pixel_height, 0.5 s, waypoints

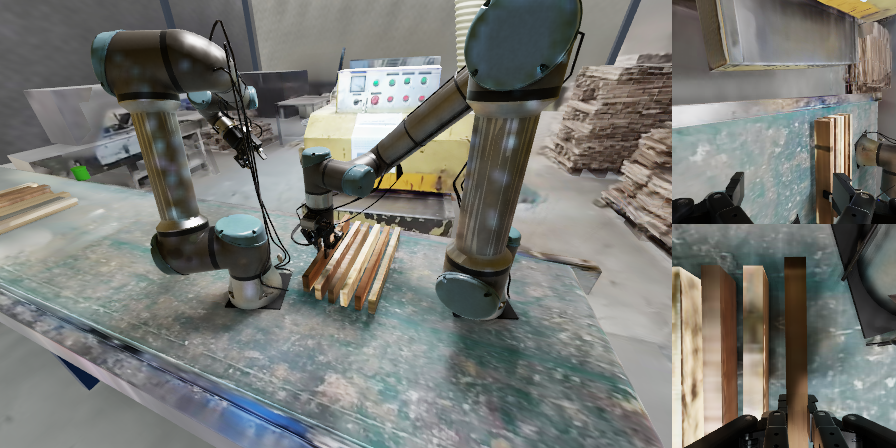R -58 510 681, 0 100 0, -93 0 36, 18. L -311 338 1037, 64 71 -30, 64 -71 -30, 81. Camera 571, -2 51 86, 100 4 0

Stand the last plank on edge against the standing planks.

R324258043500500500482 L260166231500499500499
